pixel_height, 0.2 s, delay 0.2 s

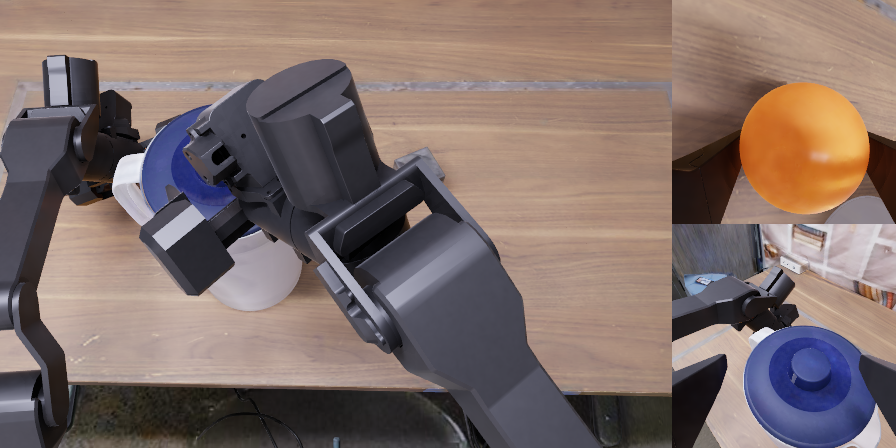R -93 432 262, -61 51 60, 71 1 71, 86. L -235 732 434, 29 86 42, 92 -37 14, 68. Camera 794, 0 90 43, 100 0 0

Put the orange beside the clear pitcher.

R220161362500500500501 L144171064502496503459
